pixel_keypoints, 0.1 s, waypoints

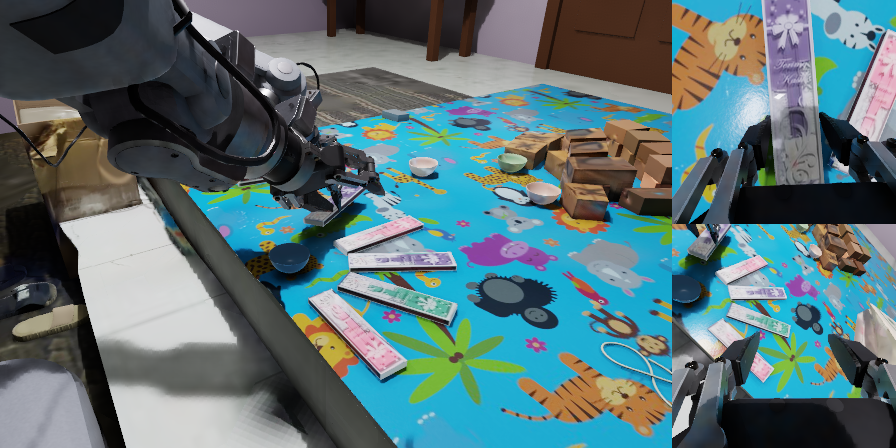R 23 -29 583, 53 25 81, 84 -25 -48, 72. L -17 -39 1041, 26 69 67, 86 14 -48, 48. Camera 530, 0 -87 -49

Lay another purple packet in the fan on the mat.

R461414499487480501554447497 L480418494501482506491480485
